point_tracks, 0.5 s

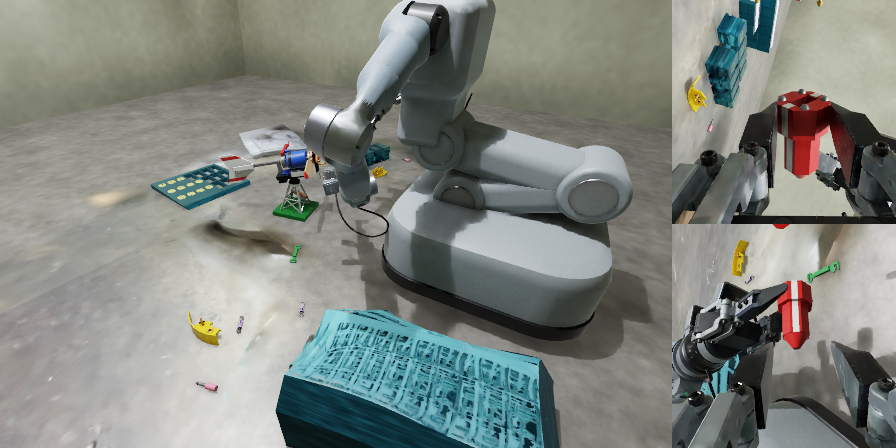R 81 -294 1263, -49 85 -19, 9 27 96, 37. L 24 -233 1245, -11 -46 88, -26 -84 -47, 30. Camera 770, 1 -84 -54
0: (373.5, 117.8, 1.286)
1: (357.7, 139.7, 1.236)
2: (358.2, 147.4, 1.290)
10: (347.3, 170.0, 1.139)
11: (341.0, 153.0, 1.234)
12: (344.5, 165.8, 1.257)

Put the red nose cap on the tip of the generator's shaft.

0: (373.5, 117.8, 1.286)
1: (357.9, 139.8, 1.236)
2: (358.4, 147.4, 1.291)
10: (347.3, 169.3, 1.144)
11: (342.1, 155.9, 1.245)
12: (343.5, 161.0, 1.254)
